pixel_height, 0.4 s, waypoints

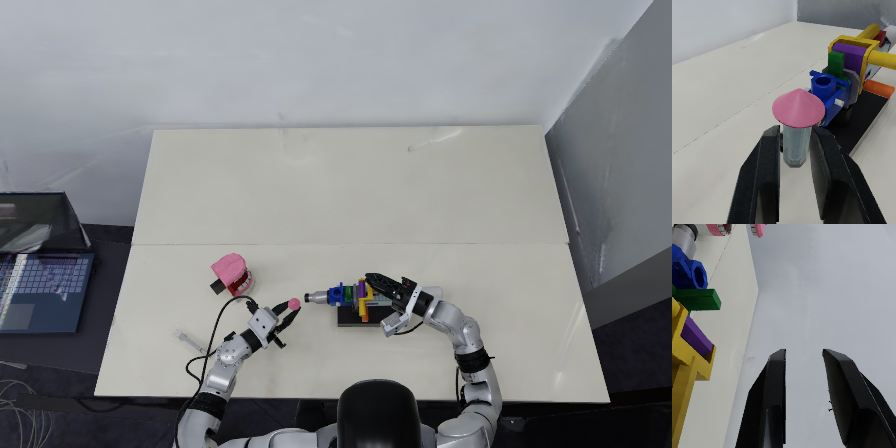R 62 923 339, -87 7 49, -9 -100 0, 22. L -105 994 299, 72 20 66, 67 6 -74, 16. Camera 1138, -1 89 45, 100 1 0

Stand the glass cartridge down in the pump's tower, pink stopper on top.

R372279217500500500499 L327289169490493487484
